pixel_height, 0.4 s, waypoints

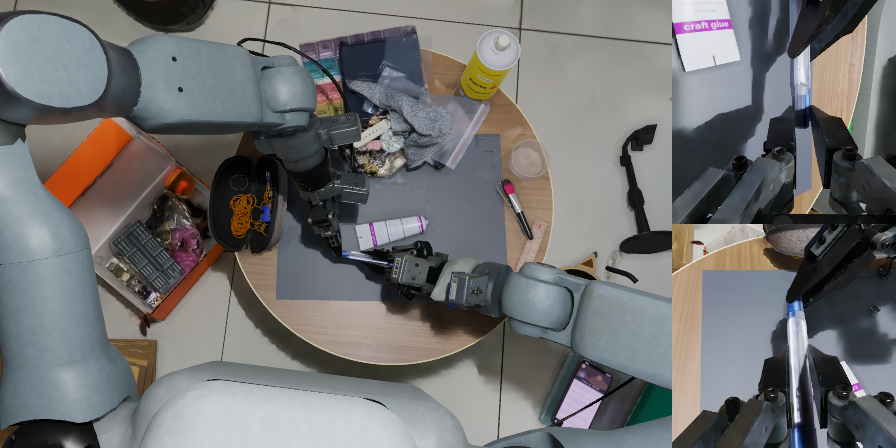R 48 1002 115, -76 59 27, 18 -20 96, 13. L 4 994 127, 26 75 -61, -1 -63 -78, 11. Camera 1064, 0 99 17, 100 0 0

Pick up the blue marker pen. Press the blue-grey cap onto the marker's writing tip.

R366257058500500499487 L337249066500500501518
